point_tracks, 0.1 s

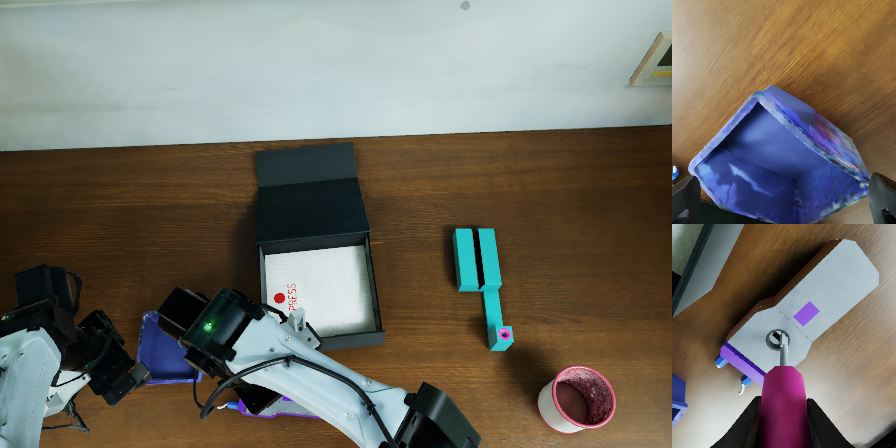R -108 231 802, 5 49 87, 63 66 -41, 21. L -318 209 852, 19 33 93, -69 -63 36, 78. Camera 941, -1 -47 -88
0: (246.1, 360.5, 0.698)
1: (253.8, 372.9, 0.810)
2: (269.8, 394.7, 0.793)
10: (81.4, 351.4, 0.741)
11: (112.3, 337.7, 0.870)
12: (147.5, 383.5, 0.834)

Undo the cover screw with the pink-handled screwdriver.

0: (243.3, 359.7, 0.698)
1: (253.1, 376.0, 0.808)
2: (264.0, 390.5, 0.797)
10: (81.4, 351.5, 0.741)
11: (112.3, 337.8, 0.870)
12: (147.4, 383.5, 0.834)
